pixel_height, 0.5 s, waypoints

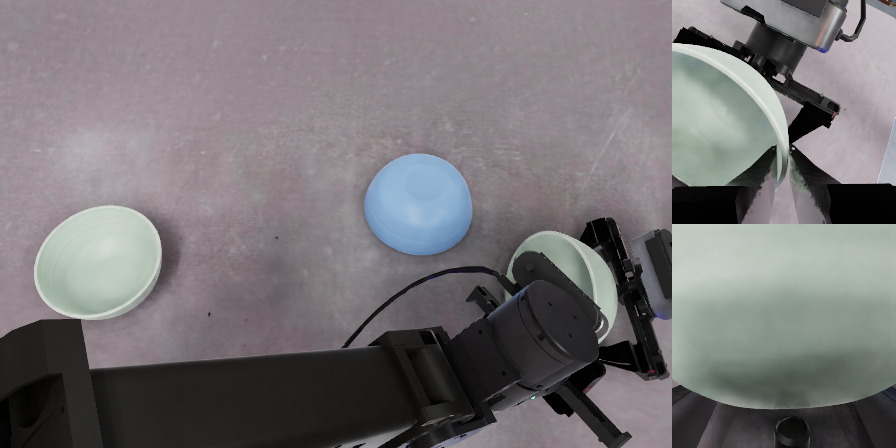R 249 591 216, -79 61 -5, -5 1 100, 89. L 233 523 155, 75 58 30, 50 -21 -84, 8. Camera 604, 0 87 49, 100 0 0

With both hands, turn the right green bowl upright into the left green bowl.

R560313014500500500499 L583346084502499499492
